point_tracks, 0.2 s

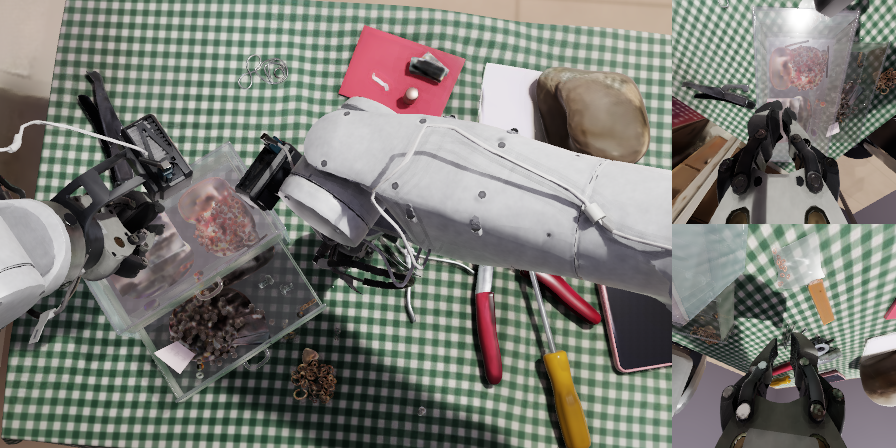R 33 14 899, 7 22 97, 55 -82 15, 17. L -190 3 848, 34 -10 93, 59 79 -13, 0. Camera 941, 0 -17 -99
0: (362.6, 210.3, 0.782)
1: (357.6, 251.4, 0.896)
2: (376.6, 222.9, 0.902)
10: (72.2, 241.8, 0.736)
11: (153.5, 234.9, 0.847)
12: (142.3, 219.2, 0.849)

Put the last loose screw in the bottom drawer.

0: (375.2, 199.2, 0.789)
1: (367.1, 242.0, 0.903)
2: (390.1, 217.5, 0.908)
10: (72.4, 244.0, 0.738)
11: (152.9, 238.1, 0.849)
12: (141.8, 222.4, 0.852)
